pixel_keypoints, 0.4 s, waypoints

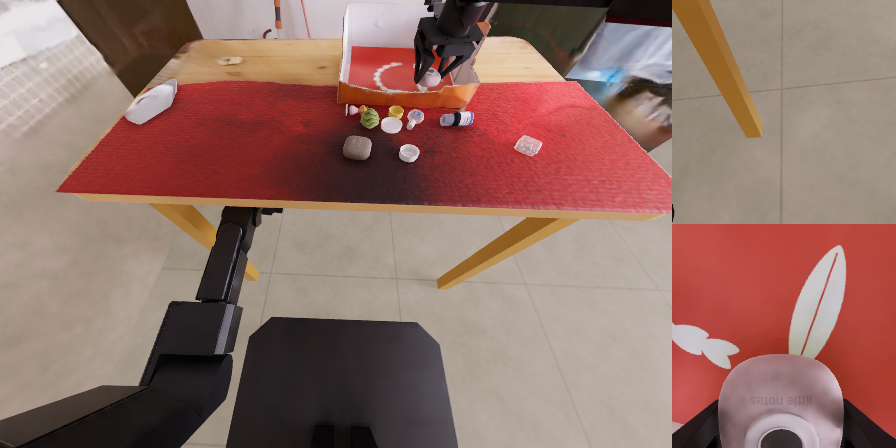R 203 -325 467, -4 31 95, 98 -19 11, 50. L -220 -101 633, -3 -50 87, 99 12 10, 99. Base. Camera 286, 0 -50 -86

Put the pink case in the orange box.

R621192534577292527602288524 B500500500
